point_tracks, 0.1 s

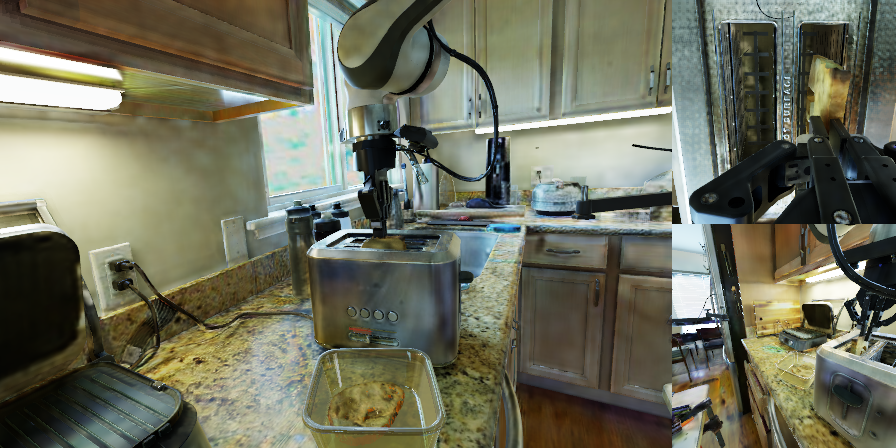R 79 19 589, 9 99 11, -42 13 -90, 9. Camera 341, -8 -98 -17
0: (375.1, 166.6, 0.576)
1: (382.6, 233.3, 0.602)
2: (377.6, 236.0, 0.576)

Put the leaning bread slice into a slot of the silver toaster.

0: (376.7, 171.2, 0.576)
1: (382.4, 237.3, 0.608)
2: (376.2, 241.0, 0.573)
